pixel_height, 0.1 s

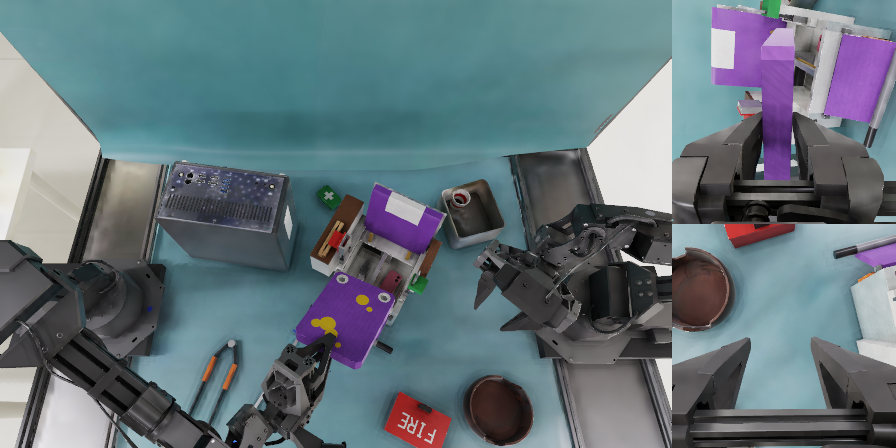R 252 659 144, -35 87 -36, -73 -1 68, 45. L -13 646 92, 57 36 74, -7 92 -39, 20. Camera 860, 0 91 42, 100 0 0

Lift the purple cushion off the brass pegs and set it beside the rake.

R494313201500500500499 L327355213458485490480
